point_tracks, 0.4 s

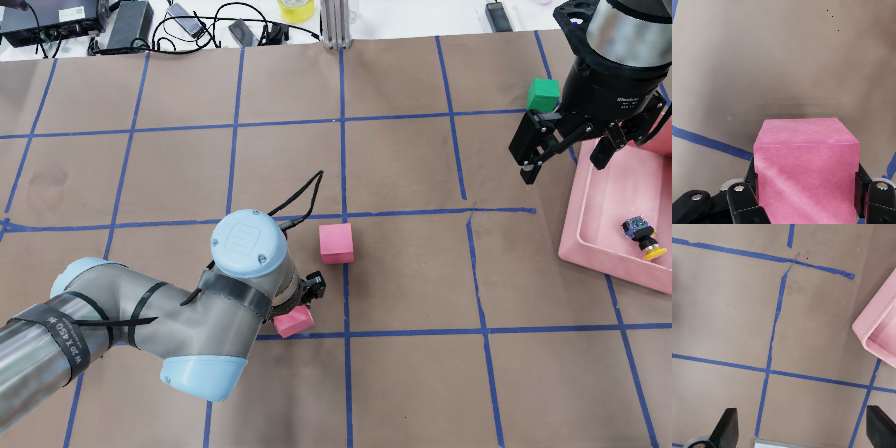R 274 -64 526, 7 55 83, 98 -21 5, 87. L -80 146 738, 5 42 91, 92 -37 12, 57. Camera 794, -5 -41 -91
0: (604.6, 92.0, 0.427)
1: (519.0, 180.2, 0.524)
2: (602.4, 162.6, 0.529)
10: (277.0, 290.3, 0.629)
11: (310.2, 300.8, 0.743)
12: (268.1, 318.7, 0.734)

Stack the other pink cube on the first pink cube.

0: (604.6, 92.0, 0.427)
1: (518.7, 180.2, 0.524)
2: (602.7, 162.5, 0.529)
10: (273.2, 283.5, 0.598)
11: (297.3, 300.0, 0.709)
12: (275.9, 309.1, 0.705)
